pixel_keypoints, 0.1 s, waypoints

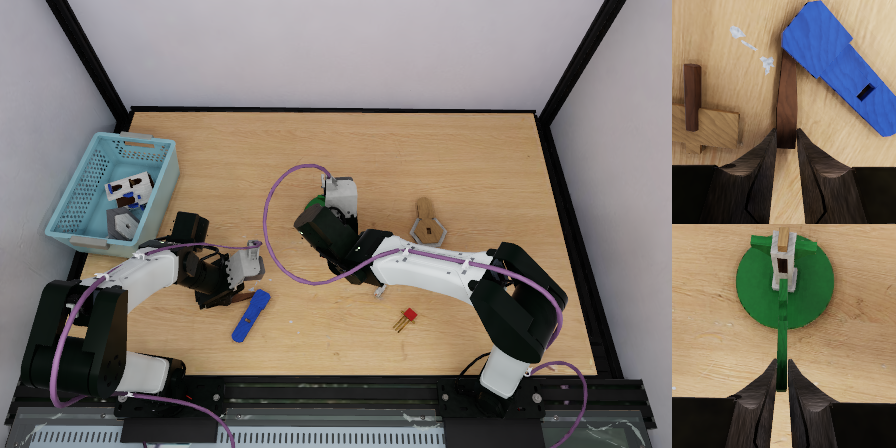R -2 21 967, -9 -39 92, 100 -7 7, 8. L -233 158 996, 47 35 81, 27 82 -51, 16. Camera 963, 1 -50 -87

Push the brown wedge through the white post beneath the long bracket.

R505555500494516500503515500 L345567475388596481387583474
